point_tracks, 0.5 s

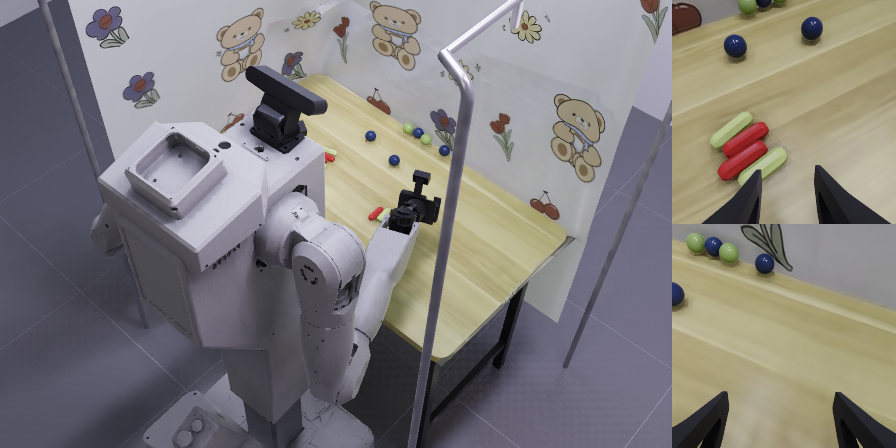R 245 -69 2283, 38 -33 86, 92 26 -30, 64. L -75 -197 2407, 79 11 60, 31 77 -55, 33. Base. Camera 1808, 0 -64 -77
0: (412.5, 212.7, 2.180)
1: (411.3, 194.8, 2.296)
2: (440.5, 202.6, 2.270)
10: (275.3, 148.8, 2.335)
11: (312.8, 162.2, 2.392)
12: (307.4, 148.9, 2.421)
base: (0.000, 0.000, 0.000)

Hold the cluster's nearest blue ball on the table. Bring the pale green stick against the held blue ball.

0: (403.6, 191.2, 2.234)
1: (395.1, 177.1, 2.353)
2: (425.2, 180.9, 2.336)
10: (278.8, 137.0, 2.376)
11: (312.9, 160.3, 2.421)
12: (312.5, 146.7, 2.453)
